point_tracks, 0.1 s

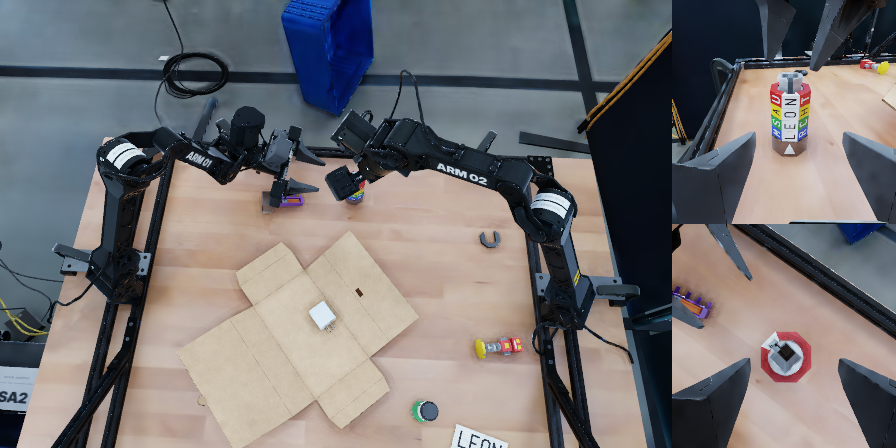R 54 -108 992, -22 6 97, 84 -49 23, 61. L -43 -109 1036, 95 27 12, -21 90 -38, 61. Camera 992, 1 -38 -92
0: (378.4, 163.4, 0.875)
1: (345.4, 182.9, 0.983)
2: (376.4, 165.4, 1.001)
10: (265.5, 160.6, 1.022)
11: (313.0, 191.6, 1.021)
12: (321.1, 160.8, 1.052)

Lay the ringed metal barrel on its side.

0: (393.7, 166.6, 0.861)
1: (358.8, 184.5, 0.970)
2: (391.2, 167.7, 0.987)
10: (265.5, 160.6, 1.022)
11: (313.0, 191.7, 1.020)
12: (321.2, 160.6, 1.052)
